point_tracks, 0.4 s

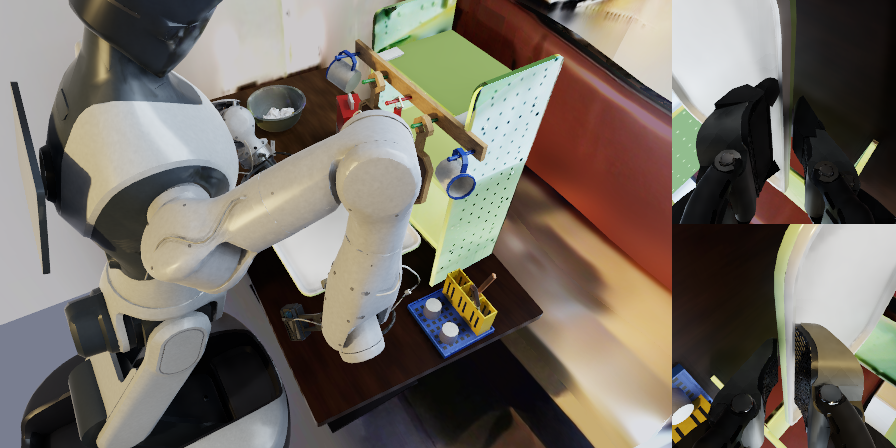R 1 128 1086, -13 -14 98, -32 -93 -18, 9. L -94 -25 1218, 53 79 31, -39 -9 92, 6. Camera 1077, 0 -65 -76
0: (344.5, 301.8, 0.969)
1: (338.4, 291.2, 1.089)
2: (334.0, 278.8, 1.084)
10: (267.0, 171.2, 1.181)
11: (294.4, 212.8, 1.230)
12: (298.0, 213.6, 1.206)

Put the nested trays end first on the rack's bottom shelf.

0: (366.4, 286.5, 0.986)
1: (356.1, 275.6, 1.105)
2: (352.8, 267.1, 1.101)
10: (281.5, 162.7, 1.192)
11: (309.5, 203.6, 1.239)
12: (312.5, 204.0, 1.221)
